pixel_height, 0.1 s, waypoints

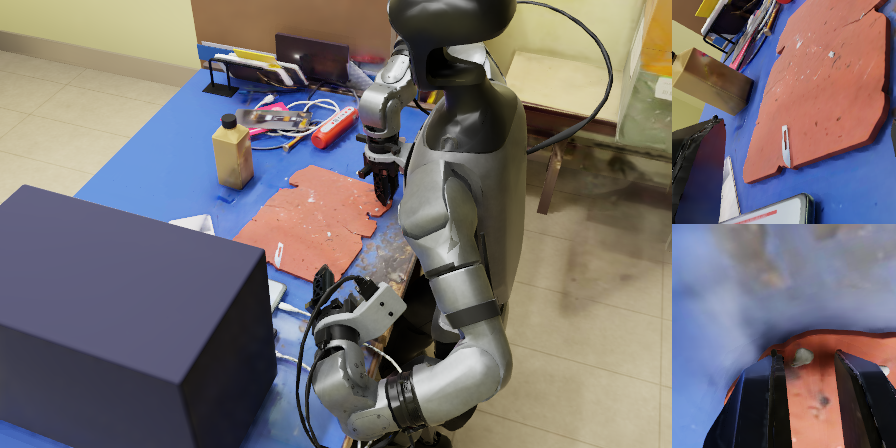R 88 764 892, 11 99 -8, -58 0 -81, 16. L 2 697 629, -1 14 99, 58 81 -11, 56. Camera 783, 0 68 73, 100 0 0

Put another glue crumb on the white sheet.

R388199016499500499501 L339285086500500500499
